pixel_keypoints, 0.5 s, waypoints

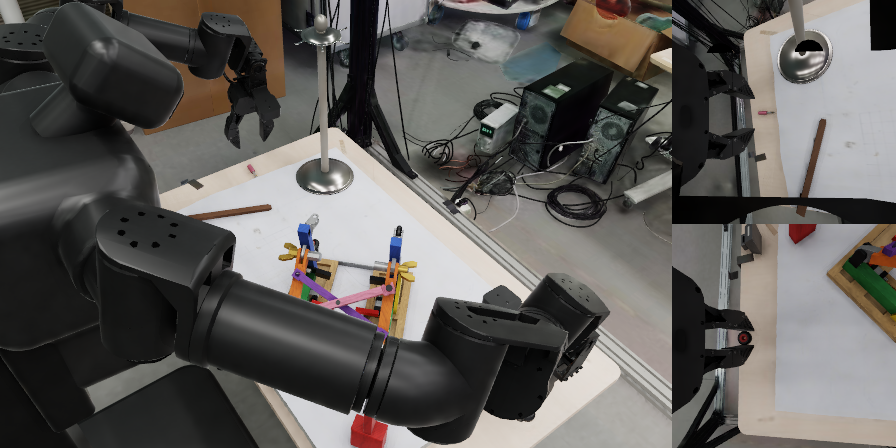R 328 319 1024, 0 72 70, 82 -39 41, 29. L -216 -211 1477, -9 57 82, -89 32 -32, 61. Camera 977, 0 -72 -70

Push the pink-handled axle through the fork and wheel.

R704717500683777506691768494 L413340533397394531429379534
